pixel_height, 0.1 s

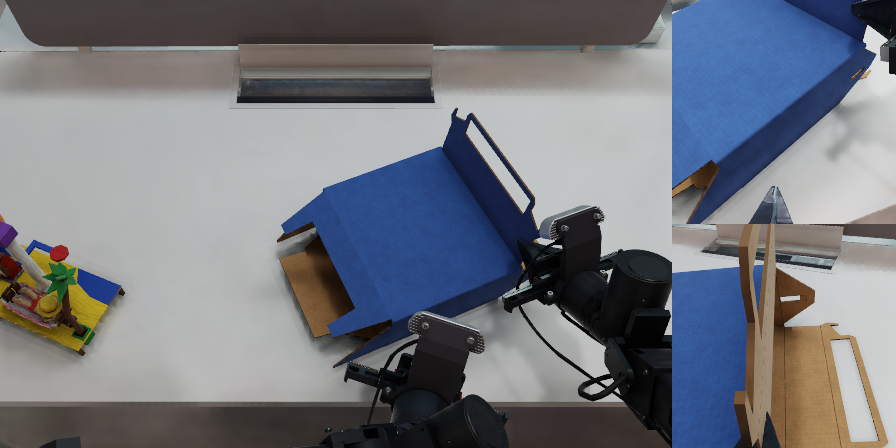R 244 710 411, -40 39 83, 91 9 40, 2. L 107 690 260, 24 50 83, 95 6 -31, 0. Camera 867, -1 85 53, 100 1 0

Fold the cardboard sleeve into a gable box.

R525248157500500500498 L428335188496524502500
